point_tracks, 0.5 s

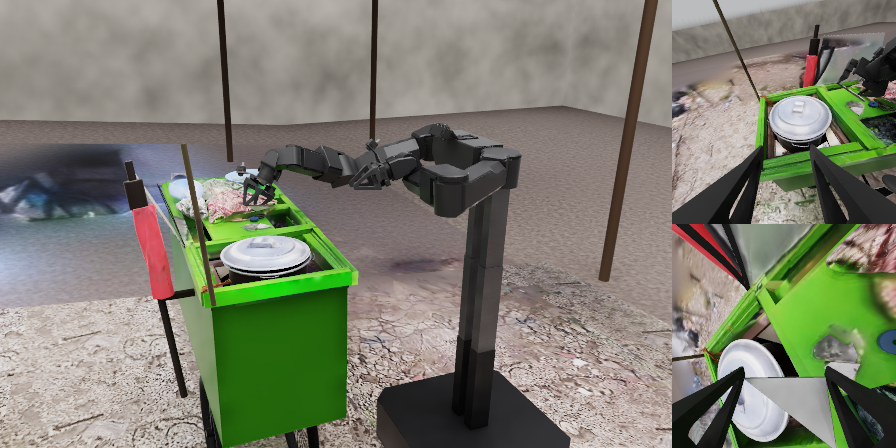R -278 -61 1936, -46 88 -6, 20 16 97, 92. L 56 -115 1737, -91 40 -11, -21 -21 95, 53. Camera 702, 0 -94 -34
0: (268.3, 173.1, 1.942)
1: (245.2, 201.9, 1.882)
2: (256.7, 208.6, 1.990)
10: (391.8, 168.9, 1.751)
11: (352.1, 182.9, 1.772)
12: (358.1, 186.5, 1.702)

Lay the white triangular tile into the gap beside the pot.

0: (280.3, 167.6, 1.923)
1: (256.6, 189.3, 1.839)
2: (269.3, 206.3, 1.926)
10: (381.0, 174.1, 1.791)
11: (342.8, 187.1, 1.803)
12: (346.2, 190.6, 1.758)
